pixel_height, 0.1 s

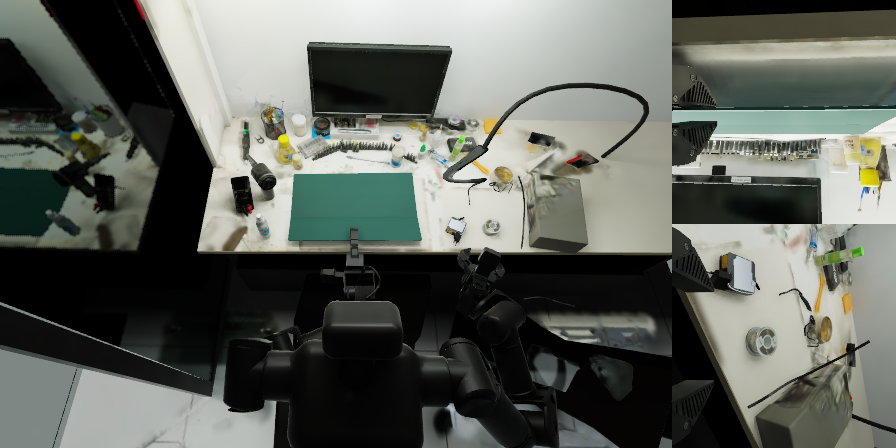R 465 1173 492, 38 57 73, 89 0 -46, 83. L 60 1247 618, 2 28 96, 1 -96 28, 13. Camera 1277, 0 89 46, 100 0 0

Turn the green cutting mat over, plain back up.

R482257104500500500501 L354238029500500500499
